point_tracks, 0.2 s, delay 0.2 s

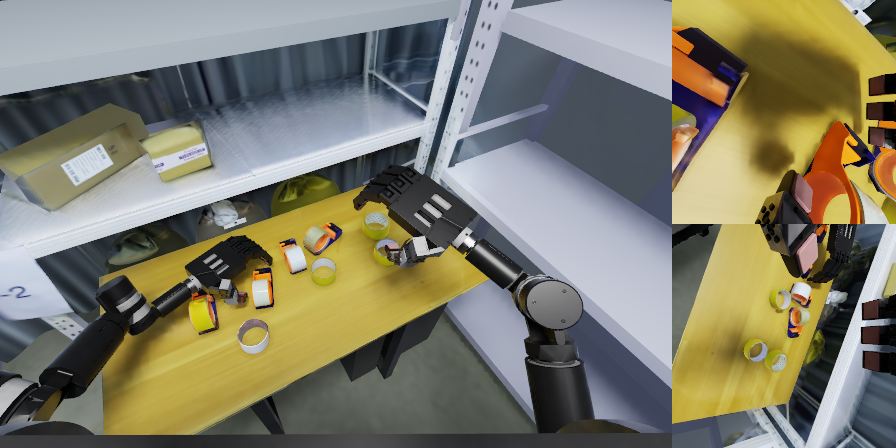R 118 22 732, -91 28 30, 1 -71 70, 95, tips -33 88 164, 16 190 211, 12 214 185, 12 233 155. L -289 193 1019, 87 39 31, 9 49 -87, 106, tips -32 -93 162, 28 -206 204, 21 -231 179, 20 -248 148. Base. Camera 932, 1 -67 -75
0: (440.3, 218.5, 0.696)
1: (390.2, 253.1, 0.692)
2: (384.9, 216.1, 0.772)
3: (-0.033, 0.088, 0.164)
4: (0.016, 0.190, 0.211)
5: (0.012, 0.214, 0.185)
6: (0.012, 0.233, 0.155)
10: (208.1, 271.5, 0.982)
11: (242.0, 298.2, 0.964)
12: (248.3, 272.3, 1.073)
13: (-0.032, -0.093, 0.162)
14: (0.028, -0.206, 0.204)
15: (0.021, -0.231, 0.179)
16: (0.020, -0.248, 0.148)
base: (0.000, 0.000, 0.000)

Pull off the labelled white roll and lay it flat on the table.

0: (440.3, 218.6, 0.697)
1: (390.2, 253.1, 0.692)
2: (384.9, 216.1, 0.772)
3: (-0.033, 0.088, 0.163)
4: (0.015, 0.190, 0.211)
6: (0.011, 0.232, 0.155)
10: (213.4, 270.3, 0.991)
11: (247.2, 296.1, 0.976)
12: (252.6, 271.9, 1.080)
13: (-0.032, -0.093, 0.161)
14: (0.019, -0.200, 0.201)
15: (0.013, -0.225, 0.176)
16: (0.011, -0.242, 0.145)
